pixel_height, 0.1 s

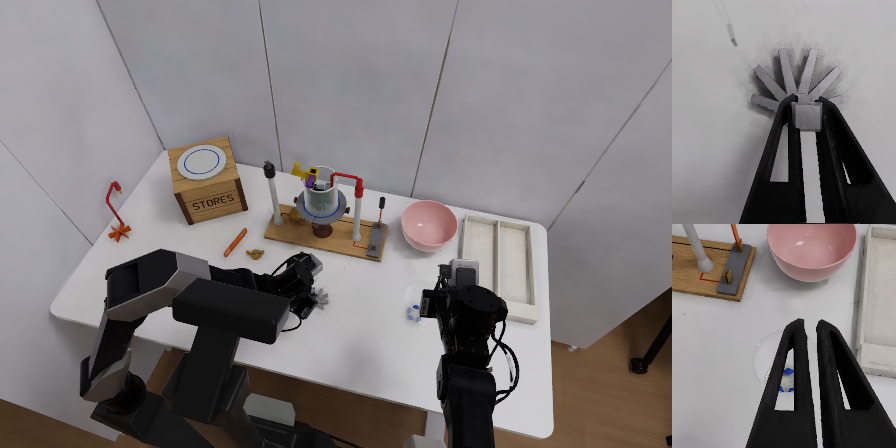R 202 686 374, 7 42 90, 100 0 -8, 6. L -58 906 458, 45 77 45, 70 1 -71, 12. Camera 965, 0 81 59, 100 0 0

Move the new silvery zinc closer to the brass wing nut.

R446280279500500500499 L307289077500501500488
